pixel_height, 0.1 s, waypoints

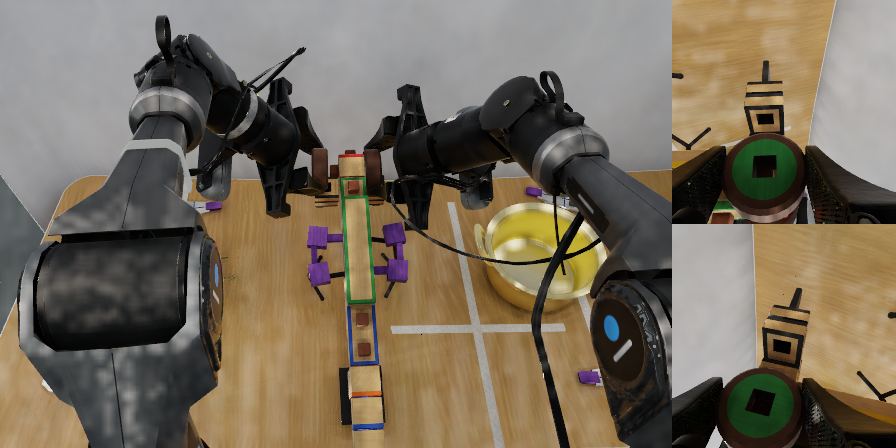R 52 485 453, -52 74 42, 4 52 -85, 51. L -30 478 449, 49 82 28, -2 -32 95, 51. Camera 661, 0 80 60, 100 0 0

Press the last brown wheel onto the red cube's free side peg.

R378170175500500500488 L311170181501498500490
